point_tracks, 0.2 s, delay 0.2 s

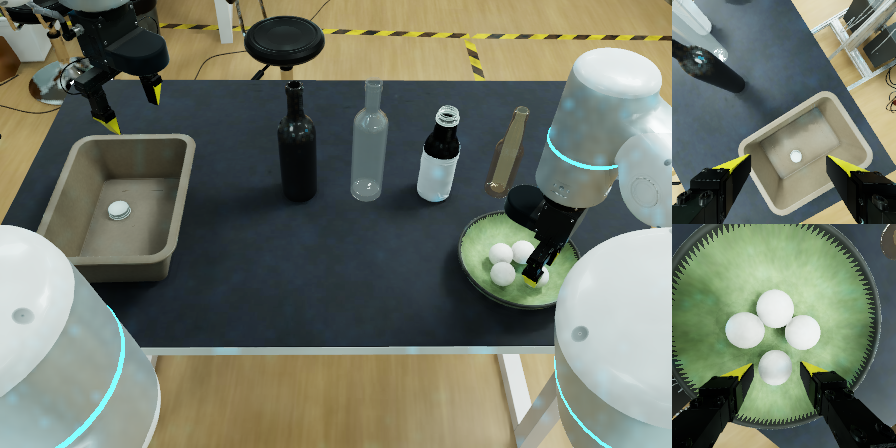R 337 81 929, -1 66 75, 64 -57 51, 53. L -310 -167 853, -1 66 75, -50 65 -57, 81. Camera 789, 1 -66 -75
0: (561.6, 225.1, 0.839)
1: (528.6, 286.5, 0.910)
2: (548.5, 259.7, 0.948)
10: (109.5, 43.4, 0.762)
11: (108.8, 132.8, 0.824)
12: (155.7, 97.0, 0.882)

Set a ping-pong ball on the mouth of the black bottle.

0: (560.7, 226.9, 0.842)
1: (530.7, 284.3, 0.918)
2: (545.1, 264.7, 0.945)
10: (109.4, 43.4, 0.762)
11: (108.3, 133.0, 0.823)
12: (155.8, 96.9, 0.882)
